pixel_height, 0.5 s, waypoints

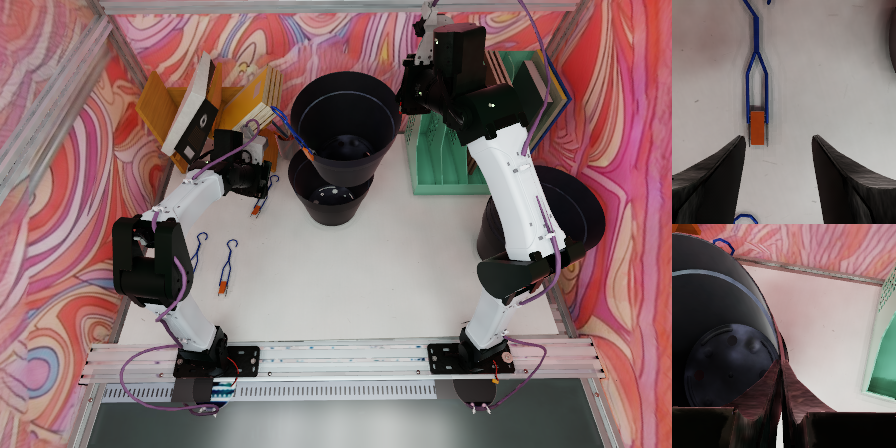R 127 442 564, -30 39 87, 95 14 27, 1. L -226 740 548, 20 78 60, 95 -1 -30, 48. Camera 849, -1 86 50, 100 1 0

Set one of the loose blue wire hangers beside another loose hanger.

R385096399500494506499 L256183095506501499501
